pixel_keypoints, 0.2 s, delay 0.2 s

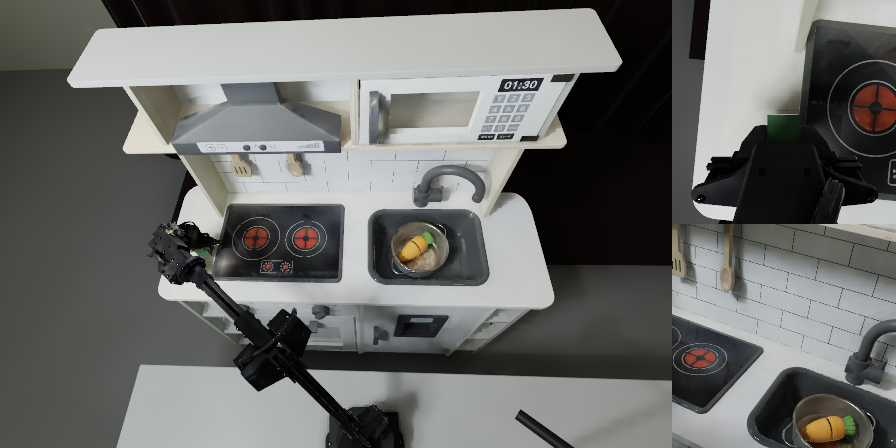R -279 46 774, 5 10 99, 100 -9 -4, 26. Camera 775, -7 -50 -86

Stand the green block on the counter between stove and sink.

R336513448360519455370518457
